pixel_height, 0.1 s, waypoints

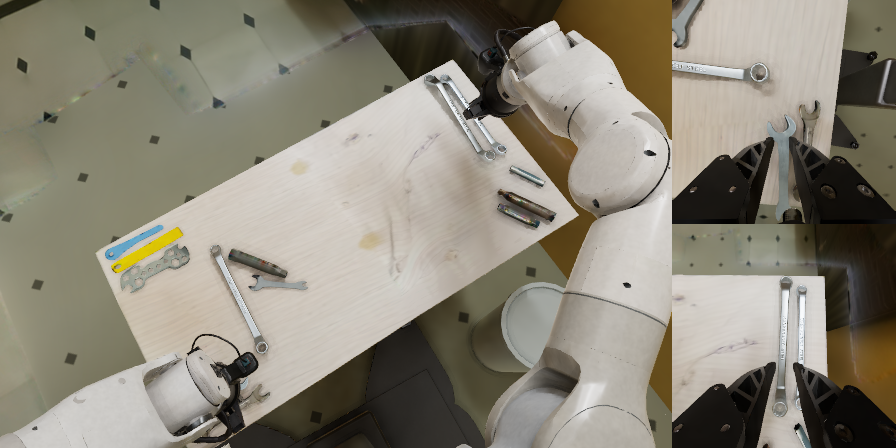R 290 883 540, -15 96 25, 85 0 52, 24. L -191 934 17, 5 100 5, 57 1 -82, 18. Camera 972, 0 95 33, 100 0 0

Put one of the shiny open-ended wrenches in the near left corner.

R479114089500500500501 L231389017499507500482
